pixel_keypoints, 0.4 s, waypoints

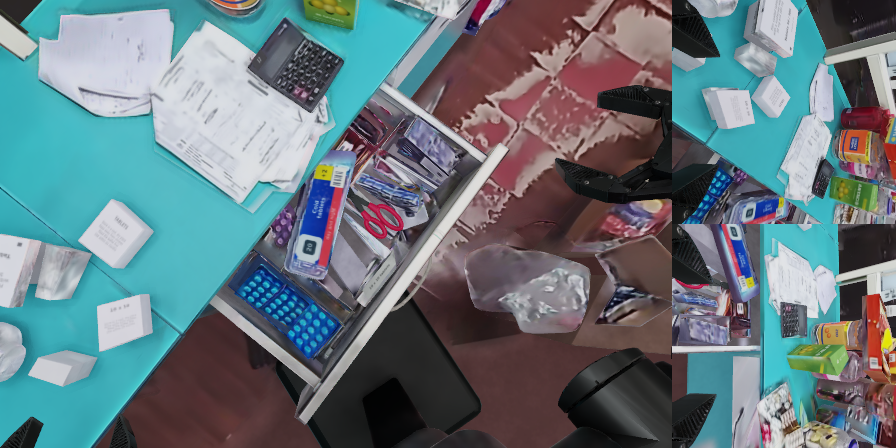R 306 -127 574, -67 -39 63, 58 -80 13, 103. L -323 236 554, -4 -74 68, 100 -2 3, 103. Camera 753, 1 -13 -99

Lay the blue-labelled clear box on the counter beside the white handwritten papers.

L346770648414655632331642638
